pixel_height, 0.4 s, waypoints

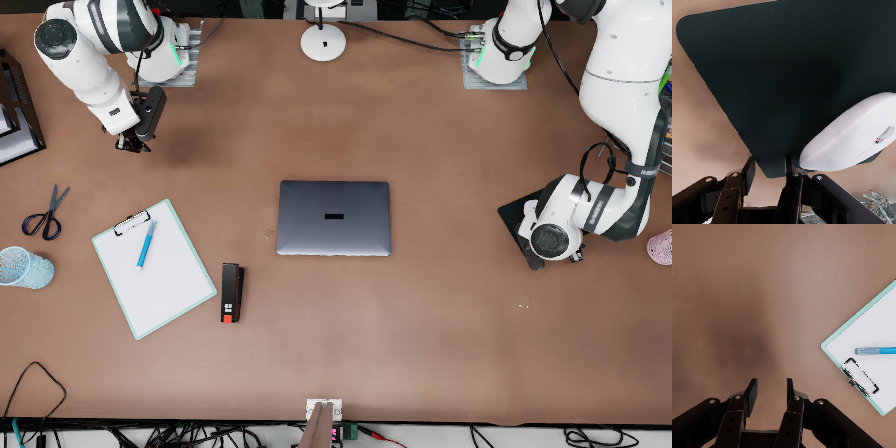R -471 886 510, 0 100 1, -20 1 -98, 37. L 629 1023 310, 59 76 26, -29 -10 95, 37. Camera 1039, 0 95 31, 100 0 0

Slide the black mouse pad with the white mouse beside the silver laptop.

R148142154499500500501 L562216021503490503501
